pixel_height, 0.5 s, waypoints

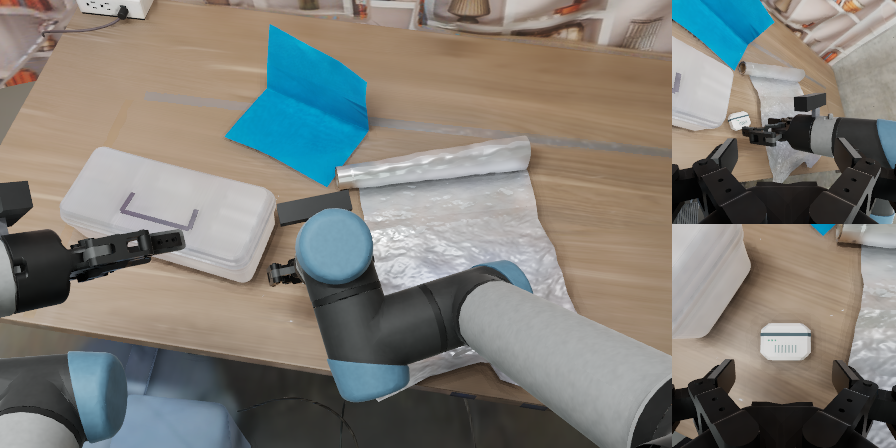R -25 798 388, -9 93 36, 97 0 23, 85. L -195 592 315, 74 49 45, 63 -75 -21, 85. Camera 873, 0 86 50, 100 0 0

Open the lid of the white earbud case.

R317271022500500500491 L160248279500500500501
